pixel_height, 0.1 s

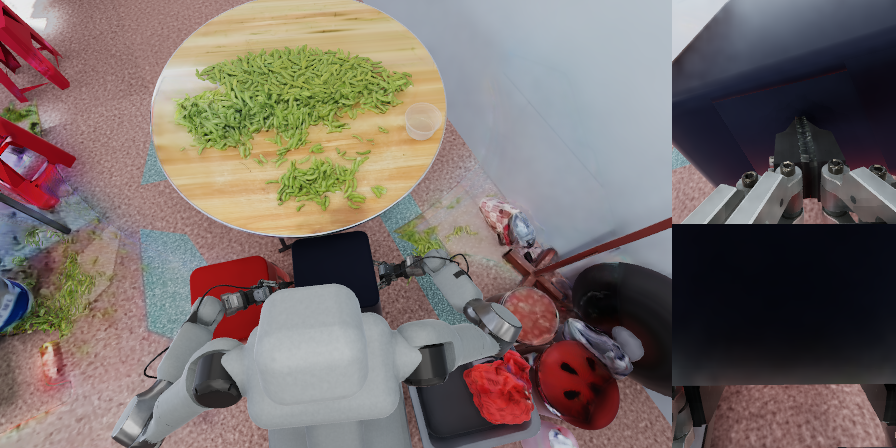R 81 1416 315, -87 48 -7, -7 0 100, 71. L -175 1301 272, 84 38 39, 32 23 -92, 0. Camera 1935, -1 93 36, 100 1 0

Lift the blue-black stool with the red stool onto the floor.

R360278514500500500499 L292283629500500501500
